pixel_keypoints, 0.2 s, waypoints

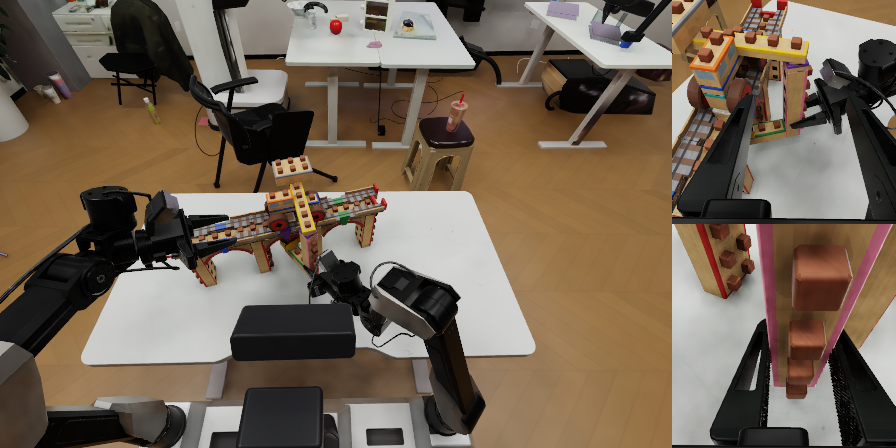R -67 112 829, -63 -40 66, 76 -51 42, 31. L -214 11 587, 86 -21 46, 46 71 -54, 56. Camera 804, 1 -63 -78

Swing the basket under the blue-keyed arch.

R485609478460571497473561487 L321529500397532496386486502
